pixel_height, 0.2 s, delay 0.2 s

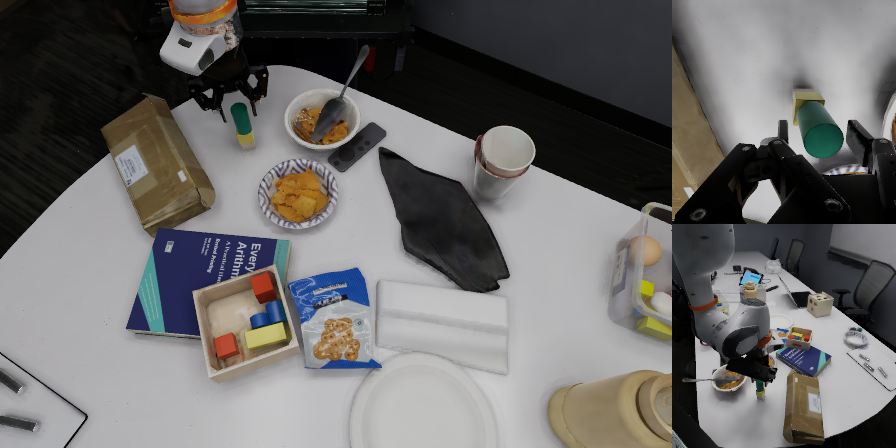R -188 627 552, 0 100 0, 96 0 27, 53. Camera 732, -1 89 45, 100 1 0

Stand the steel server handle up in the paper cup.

R236095149500501500501
